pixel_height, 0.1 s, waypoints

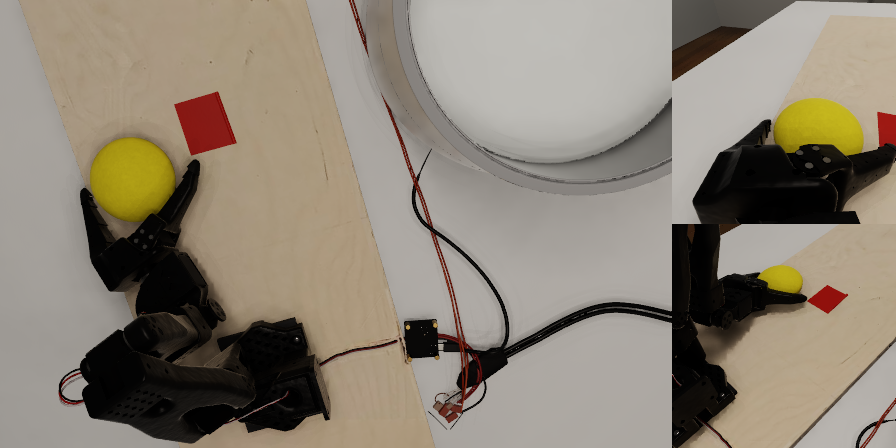R -219 674 -99, -57 34 75, 80 5 59, 97. Camera 680, -1 98 -19, 100 1 0

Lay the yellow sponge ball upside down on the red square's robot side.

R104190006500500500499
